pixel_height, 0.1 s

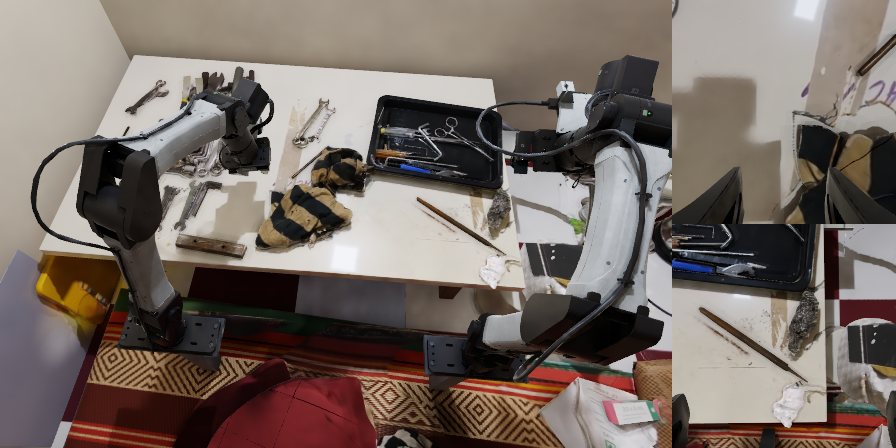R 373 552 438, 5 88 48, 100 -2 -7, 98. L -177 759 567, 8 98 19, 99 -9 6, 43. Camera 863, 1 87 49, 100 -2 0

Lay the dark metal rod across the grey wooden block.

R543161311 L268166096503532505494
